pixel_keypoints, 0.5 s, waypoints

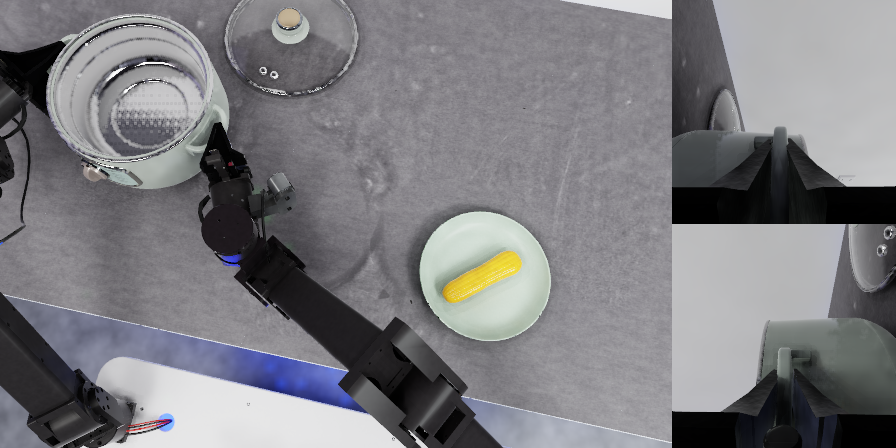R -168 -132 740, -22 -94 25, 0 26 96, 9. L -416 -259 774, 67 -72 19, -1 -27 -96, 9. Camera 806, 0 -26 -96

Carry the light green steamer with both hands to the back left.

R400485524385368534388377521 L168333523227250530234261519
